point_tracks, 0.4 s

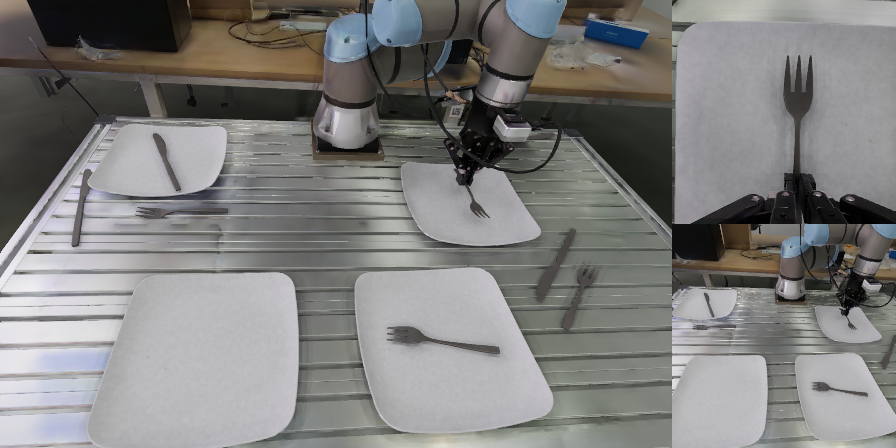R 255 -91 730, -7 70 71, -99 2 -12, 8. Camera 483, 7 -70 -71
0: (487.6, 123.1, 0.644)
1: (472.3, 177.5, 0.731)
2: (458.9, 177.6, 0.728)

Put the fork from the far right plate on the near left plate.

0: (481.9, 135.9, 0.663)
1: (465.8, 187.4, 0.750)
2: (456.4, 187.5, 0.747)
